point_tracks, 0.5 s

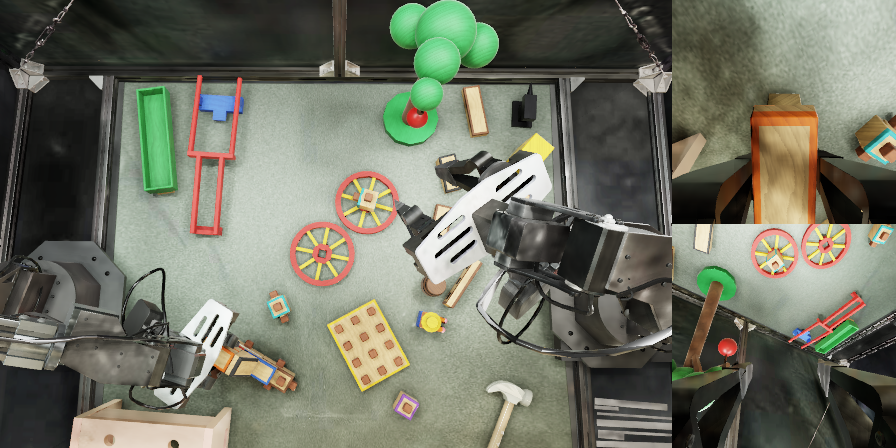R 95 -38 523, -37 -26 89, -78 61 -15, 54. L -175 210 758, 15 22 96, 48 -87 13, 31. Camera 861, 0 -15 -99
0: (495.5, 217.4, 0.416)
1: (447.1, 170.3, 0.528)
2: (396.8, 210.1, 0.517)
10: (193.5, 359.1, 0.642)
11: (234.8, 341.2, 0.761)
12: (218.6, 369.7, 0.755)

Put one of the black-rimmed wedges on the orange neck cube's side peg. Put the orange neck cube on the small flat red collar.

0: (495.4, 217.5, 0.416)
1: (447.3, 170.3, 0.528)
2: (396.6, 210.5, 0.517)
10: (194.9, 356.8, 0.653)
11: (229.6, 347.8, 0.770)
12: (223.3, 359.0, 0.767)
